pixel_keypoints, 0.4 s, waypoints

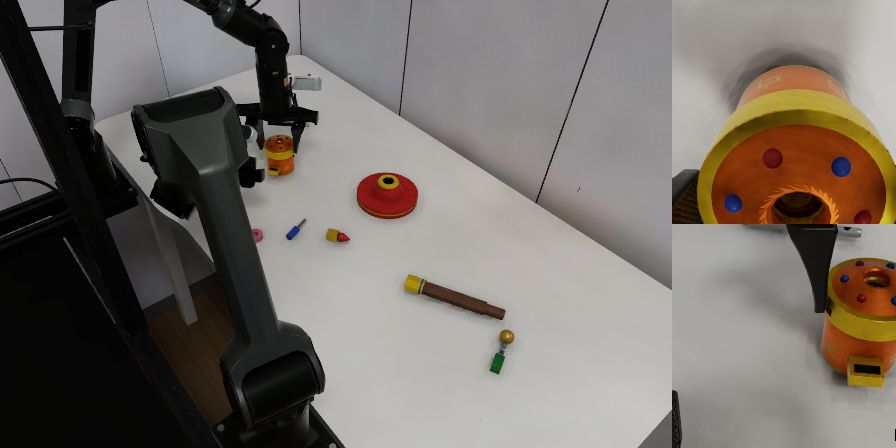R -194 -116 990, 16 -33 93, 98 13 -12, 76. L -116 -163 1089, 0 72 69, 99 12 -12, 65. Camera 702, 0 -72 -69

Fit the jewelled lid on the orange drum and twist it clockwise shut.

R371431500370402500422411500 L439309505461389506425384504
